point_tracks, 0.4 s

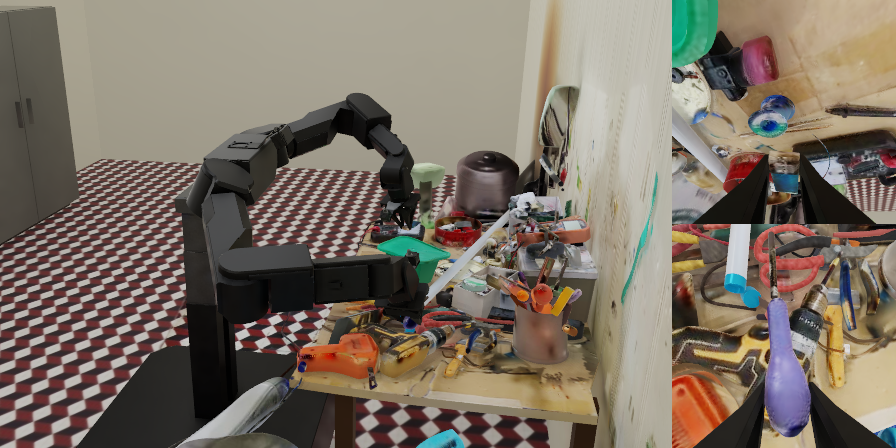R 159 200 1517, 31 65 70, 90 4 -43, 34. L 202 2 2072, 23 83 51, -84 -9 54, 23. Base. Camera 818, 0 -94 -34
0: (397.3, 285.4, 1.433)
1: (399.4, 317.5, 1.529)
2: (423.4, 320.0, 1.505)
10: (398.0, 189.3, 2.012)
11: (399.2, 224.1, 2.084)
12: (412.4, 225.5, 2.061)
base: (0.000, 0.000, 0.000)

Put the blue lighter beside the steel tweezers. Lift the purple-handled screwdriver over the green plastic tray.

0: (394.2, 274.0, 1.467)
1: (402.9, 306.7, 1.556)
2: (411.6, 307.6, 1.547)
10: (381.2, 200.5, 2.014)
11: (388.5, 236.1, 2.074)
12: (393.6, 237.3, 2.060)
